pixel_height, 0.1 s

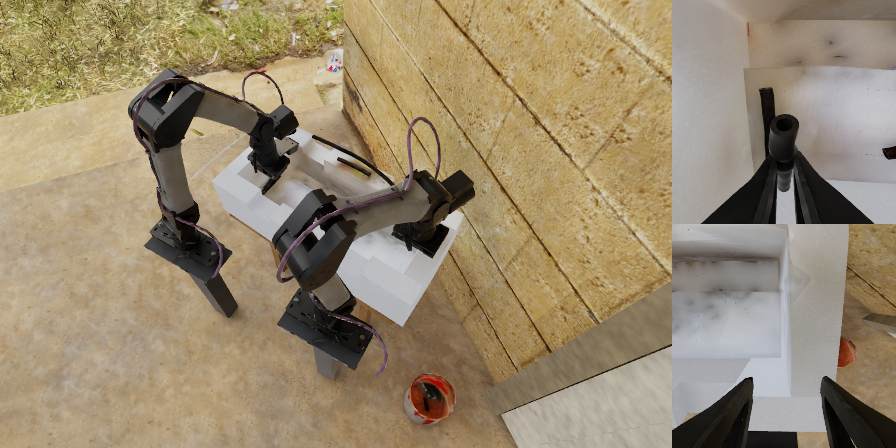R 188 823 449, 10 98 15, 82 1 -57, 49. L -182 934 735, 1 99 14, 81 7 -58, 11. Camera 1401, 0 85 52, 100 0 0

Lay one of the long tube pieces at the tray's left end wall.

R417243578500500500501 L274176461499500499497
